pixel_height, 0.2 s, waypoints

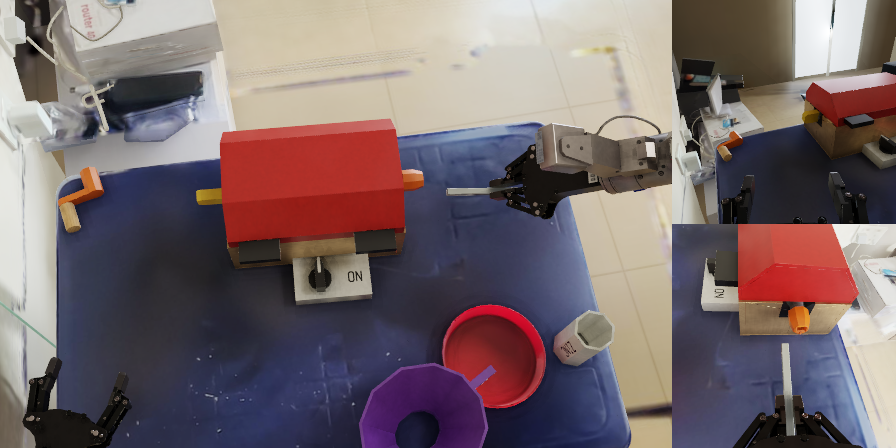R 207 899 395, -75 66 10, 1 -15 99, 7. L -271 843 148, 21 9 97, 98 -1 -21, 69. Camera 988, 0 93 36, 100 0 0

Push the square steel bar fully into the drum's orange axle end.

R492180088500495498493 L087377145500500500501
